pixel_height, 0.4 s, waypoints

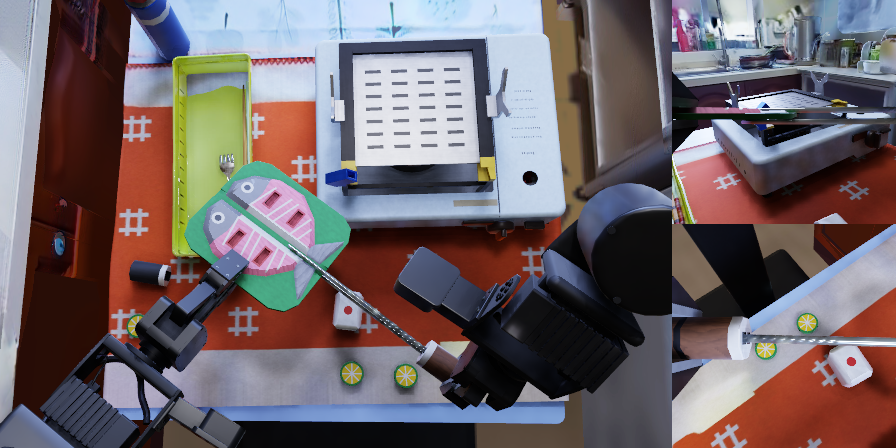R 128 667 -51, -18 95 -25, 56 31 77, 30. L -134 650 71, 56 31 77, -19 95 -25, 9. Camera 843, -2 98 19, 100 2 0

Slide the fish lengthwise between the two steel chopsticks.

R425350176510499493470 L232272184509500492491
